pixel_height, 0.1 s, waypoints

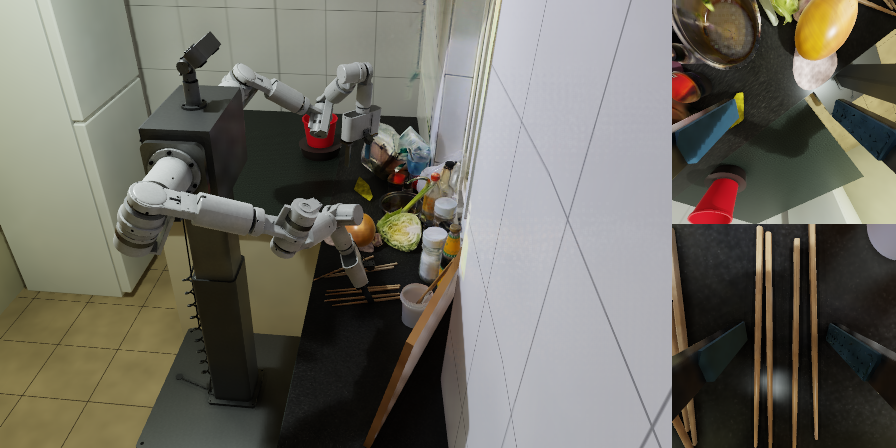R 100 1144 1303, 37 93 5, 13 0 -99, 82. L 77 905 1736, -7 100 -1, -72 -6 -70, 94. Camera 1165, 0 56 83, 100 0 0

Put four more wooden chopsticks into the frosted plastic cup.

R368290019500500500499 L358159260
